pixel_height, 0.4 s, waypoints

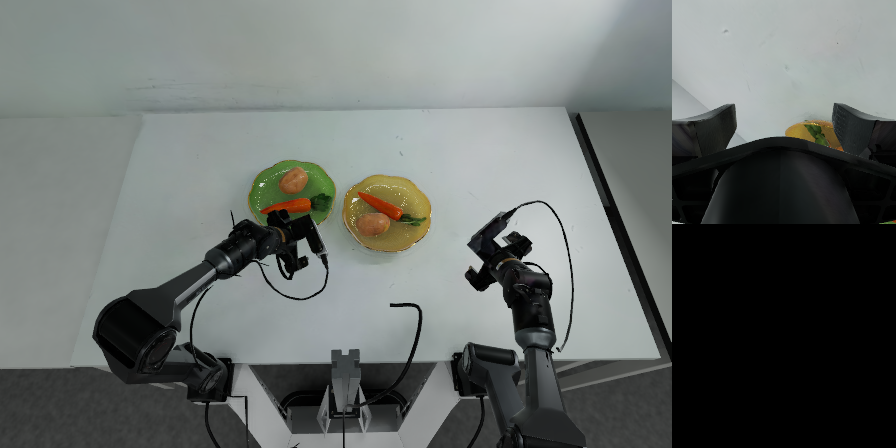R 329 819 364, 10 79 60, -71 48 -52, 89. L -109 861 421, 24 89 40, -39 -29 88, 90. Camera 988, -1 88 48, 100 2 0

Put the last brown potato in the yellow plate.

R489255167499499500501 L237254156514462494501
